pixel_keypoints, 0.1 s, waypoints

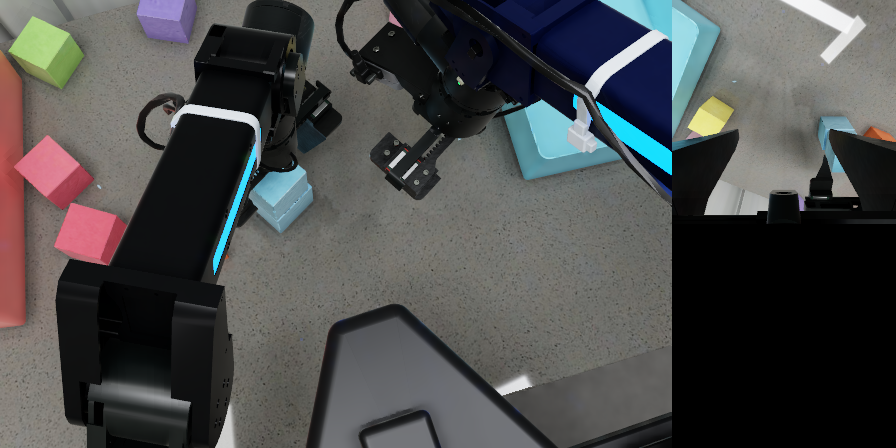R 99 -82 696, -7 19 98, -67 72 -19, 83. L -66 -54 785, -1 26 97, -67 72 -20, 83. Camera 860, 0 -26 -96

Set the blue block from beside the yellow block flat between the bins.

R633306500636317500566432499 L423355453398477459468369461
